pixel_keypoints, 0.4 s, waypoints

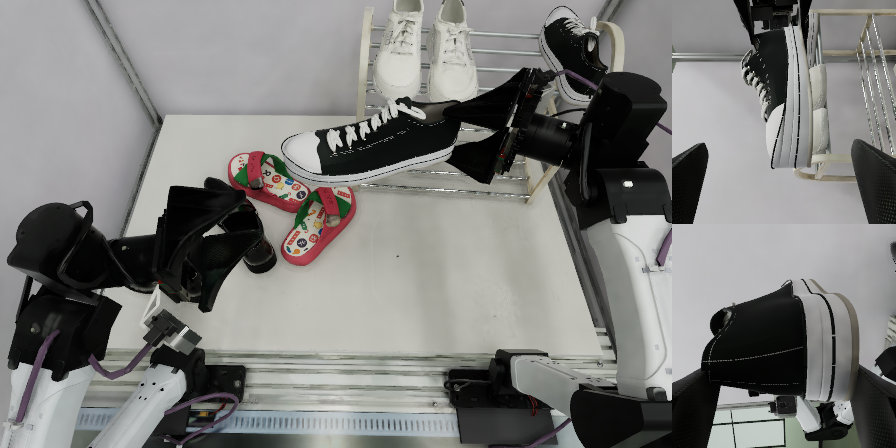R 160 -127 539, -86 -37 34, 10 53 84, 74. L -114 -2 482, 99 -11 2, 4 50 86, 85. Camera 861, -1 -51 -86

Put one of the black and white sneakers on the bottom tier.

R700404512611357522605398460 L312514501418526497398465505
